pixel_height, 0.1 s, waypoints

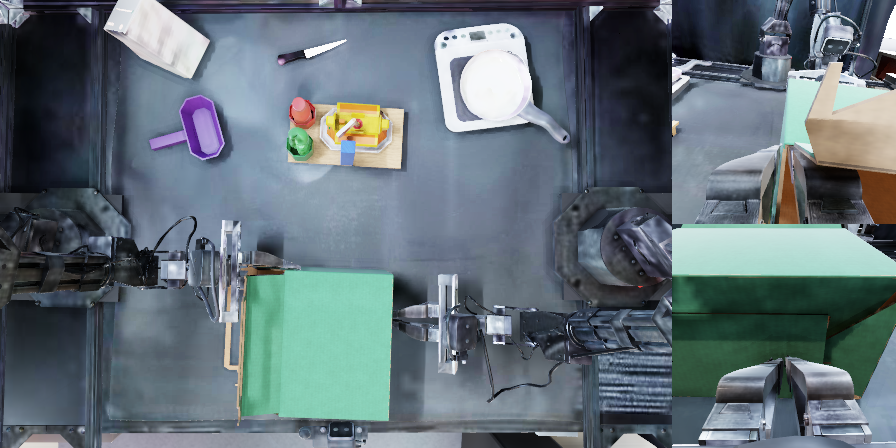R 86 796 -119, -95 32 2, 2 0 100, 0. L -70 744 -39, 99 11 -1, 1 -12 -99, 2. Camera 852, -1 100 4, 100 1 0

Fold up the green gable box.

R374319058499501505500 L293271107500499499498
